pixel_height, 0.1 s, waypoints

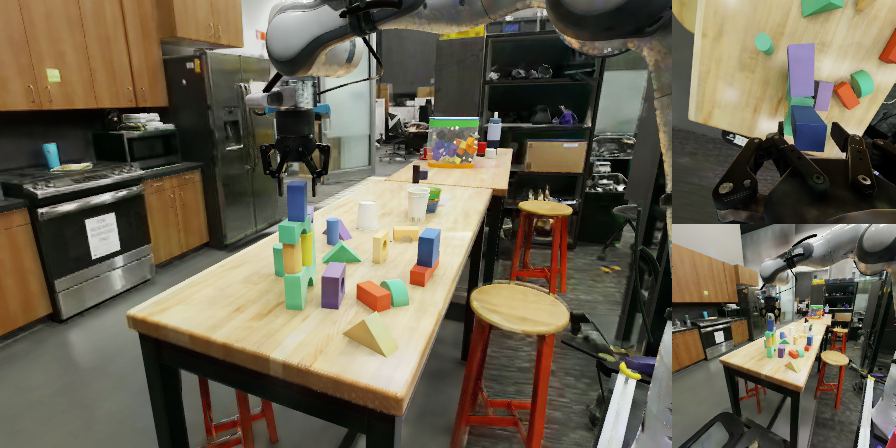R -78 184 794, 0 100 -1, 99 0 -13, 64. Camera 424, 0 30 95, 100 1 0

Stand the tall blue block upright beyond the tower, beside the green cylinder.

R298193240500500500501
